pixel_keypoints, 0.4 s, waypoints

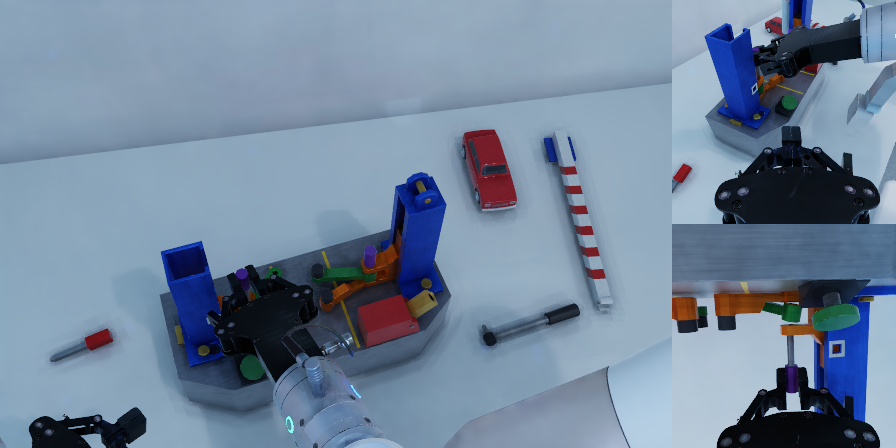R -82 56 667, -44 -51 74, -88 39 -25, 10. L -162 160 581, 67 -43 60, 71 58 -39, 0. Camera 731, 0 -55 -84

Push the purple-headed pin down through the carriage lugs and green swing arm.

R464724510422589506402603510 L154903500305813500290787500
